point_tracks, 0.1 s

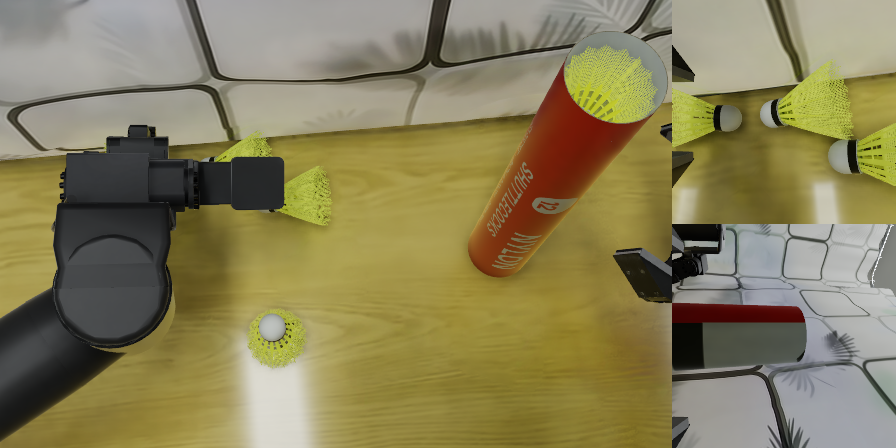R 229 -35 607, -82 -49 -29, 42 -86 28, 106. L -198 -51 827, -18 -11 98, -1 99 11, 52. Camera 844, 0 -31 -95
0: (744.1, 254.7, 0.642)
1: (610.7, 251.3, 0.589)
2: (663.5, 109.8, 0.624)
10: (137.9, 181.4, 0.709)
11: (145.3, 209.3, 0.831)
12: (143.9, 139.1, 0.822)

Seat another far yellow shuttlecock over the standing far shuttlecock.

0: (744.1, 254.7, 0.642)
1: (610.6, 250.8, 0.590)
2: (663.4, 109.9, 0.625)
10: (136.9, 182.1, 0.721)
11: (144.8, 207.7, 0.842)
12: (145.0, 141.2, 0.835)
